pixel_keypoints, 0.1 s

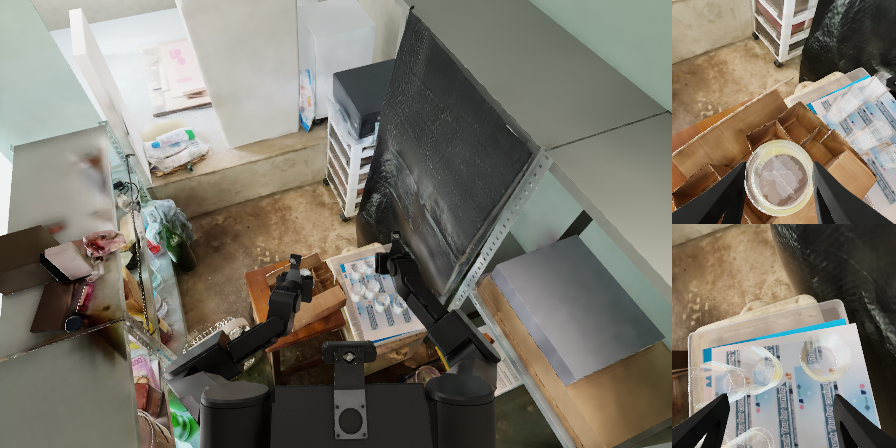R 171 118 1398, -19 -9 98, 98 -2 19, 67. L -98 154 1221, 21 -28 94, 97 14 -17, 42. Camera 1289, 2 -55 -84

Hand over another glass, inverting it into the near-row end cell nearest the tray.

R565562515542553518569550512 L454606501471583505455577499
